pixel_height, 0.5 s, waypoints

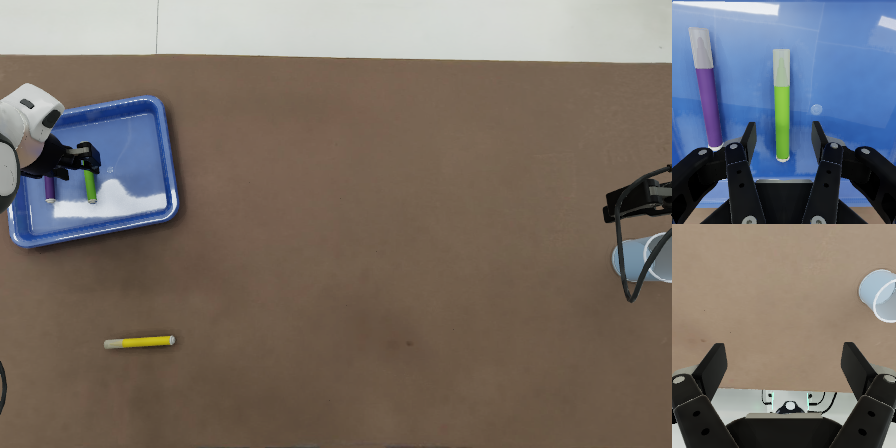R 400 544 94, -3 100 -8, 100 3 1, 88. L -476 818 224, 1 100 1, 98 -1 20, 56. Camera 865, 2 99 15, 100 -2 0

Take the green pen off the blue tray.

L090177012499498501499
